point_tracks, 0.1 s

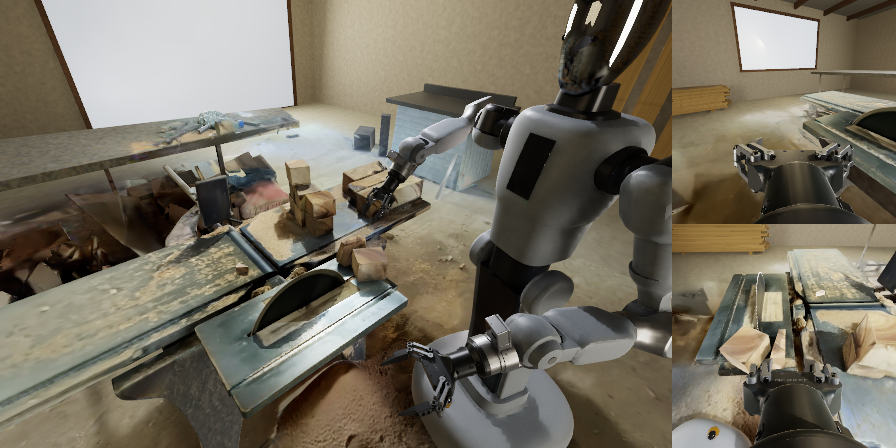R 111 -19 1147, -57 82 -1, -61 -41 68, 57. L 103 318 627, -95 31 -2, -18 -51 84, 102. Camera 720, 0 -85 -53
0: (386.4, 190.9, 1.147)
1: (374.8, 223.1, 1.121)
2: (360.2, 214.4, 1.172)
10: (447.4, 368.4, 0.630)
11: (379.7, 360.7, 0.678)
12: (399.9, 419.8, 0.576)

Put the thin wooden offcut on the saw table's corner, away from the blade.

0: (387.7, 193.7, 1.142)
1: (376.2, 226.3, 1.116)
2: (361.5, 217.5, 1.168)
